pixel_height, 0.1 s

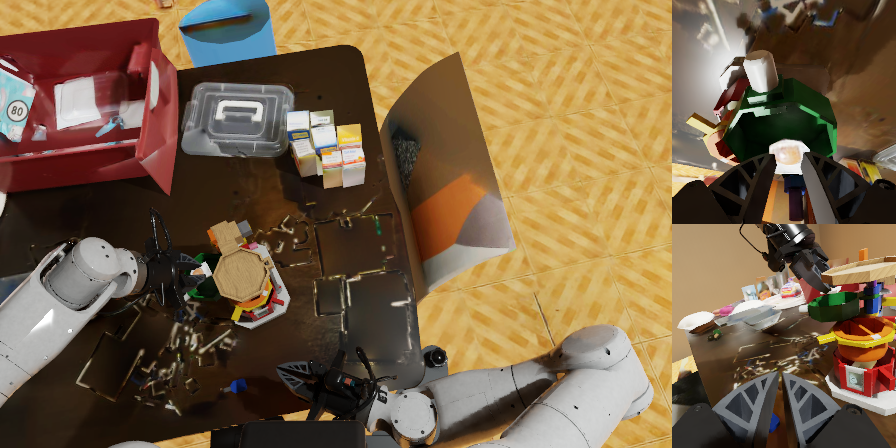R -109 1035 125, -91 20 37, 41 22 89, 4. L -285 1015 317, 45 85 27, -50 -1 87, 27. Camera 1194, -1 92 38, 100 1 0

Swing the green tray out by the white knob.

R286373159500500500499 L202273172498500499473
